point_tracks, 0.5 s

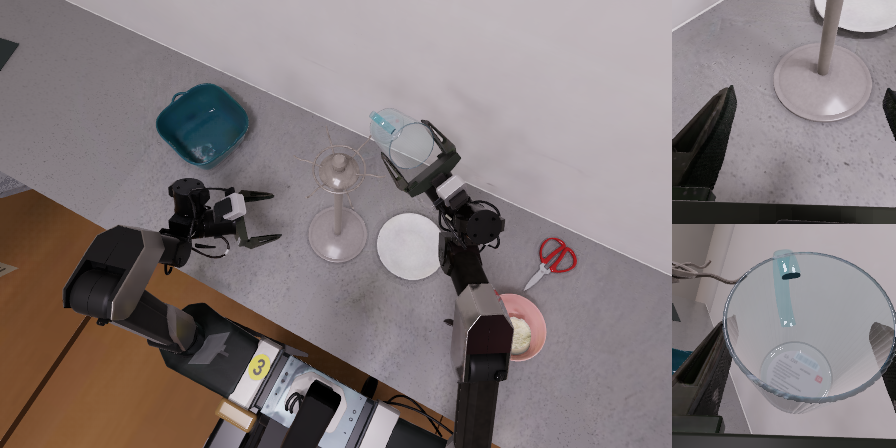R 122 -139 684, -64 -73 -23, 77 -63 -14, 80. L -145 -17 876, 91 -12 39, 24 93 -28, 88. Camera 990, 0 -30 -95
0: (447.0, 195.7, 0.711)
1: (384.2, 162.2, 0.690)
2: (430.3, 124.2, 0.677)
10: (214.5, 222.7, 0.830)
11: (275.3, 239.4, 0.861)
12: (266.0, 194.3, 0.891)

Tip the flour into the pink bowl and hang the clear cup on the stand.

0: (435.2, 211.3, 0.713)
1: (380.4, 172.1, 0.690)
2: (407.1, 149.2, 0.682)
10: (214.5, 222.8, 0.829)
11: (275.4, 239.6, 0.861)
12: (266.0, 194.3, 0.891)
